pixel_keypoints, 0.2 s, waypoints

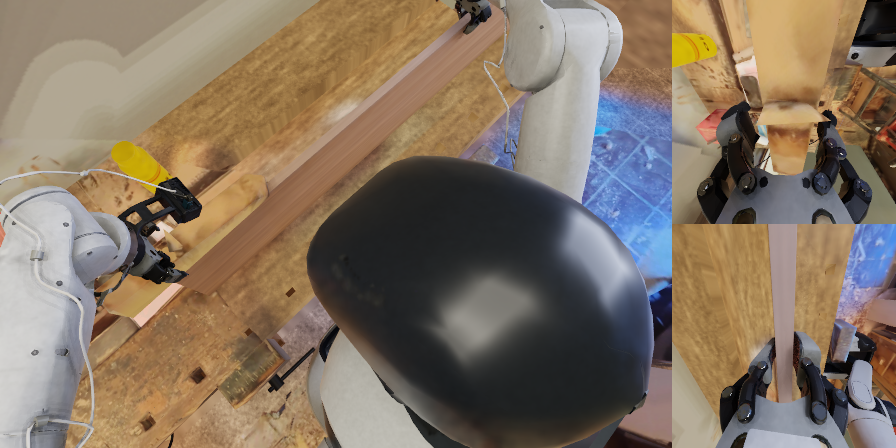R 313 -478 908, 21 9 97, 70 68 -21, 21. L -300 58 668, 3 17 99, 70 70 -14, 83. Camera 951, 0 -30 -95

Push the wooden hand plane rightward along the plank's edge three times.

R639150501629196499635204503 L275564498344594498304528500
